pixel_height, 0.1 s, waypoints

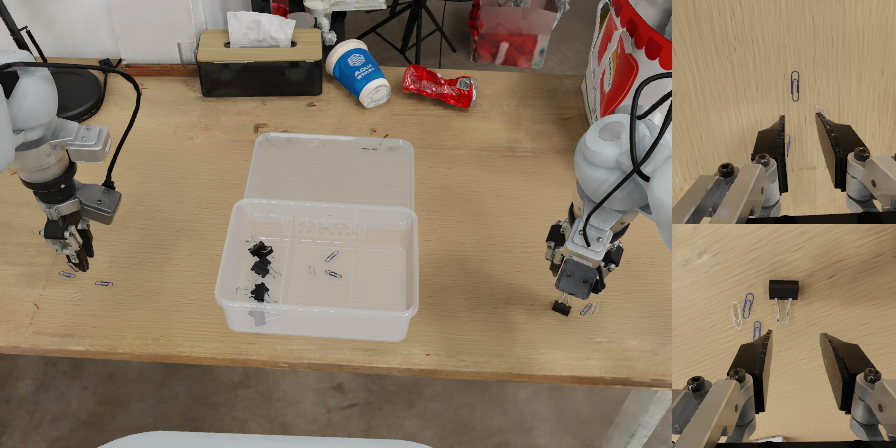R 337 797 600, 11 96 24, -89 -1 45, 34. L -348 808 632, 0 100 0, -6 0 -100, 20. Camera 865, 1 75 66, 100 -1 0

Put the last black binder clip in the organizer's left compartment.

R574279065500501500501 L085259058500499500499
